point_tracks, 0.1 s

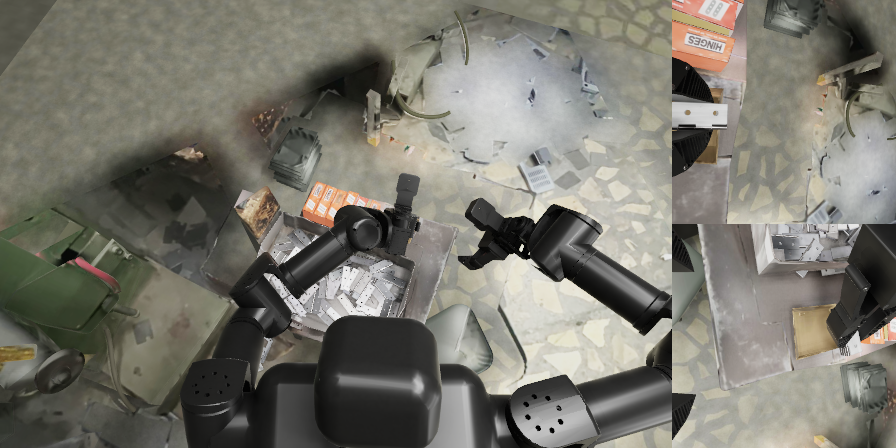R 328 50 1240, -35 12 93, 51 -81 30, 91. L 168 -22 1313, 15 -17 98, 97 24 -10, 23. Camera 1310, -1 -36 -93
0: (498.8, 239.7, 1.128)
1: (457.6, 262.4, 1.223)
2: (476.6, 226.1, 1.256)
10: (398.5, 222.9, 1.196)
11: (407.5, 217.4, 1.311)
12: (391.8, 213.6, 1.315)

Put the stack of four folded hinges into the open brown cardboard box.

0: (499.0, 239.6, 1.128)
1: (457.7, 262.3, 1.223)
2: (476.7, 226.1, 1.256)
10: (401.8, 224.7, 1.199)
11: (409.9, 219.1, 1.314)
12: (396.4, 215.4, 1.318)
